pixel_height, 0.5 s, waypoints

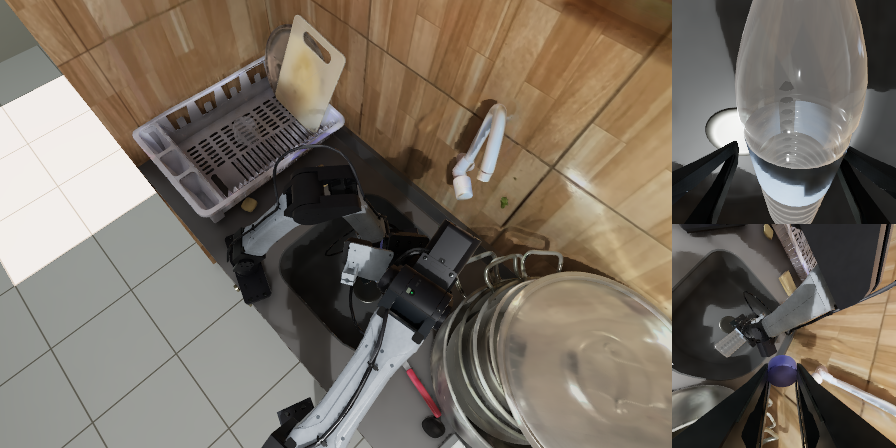R 99 637 277, -13 72 68, 11 -67 73, 29. L 136 1061 387, 15 99 -3, 90 -13 42, 98. Camera 1110, 0 89 45, 100 0 0

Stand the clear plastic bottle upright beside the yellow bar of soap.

R391248473500500500493 L382270039501500501501
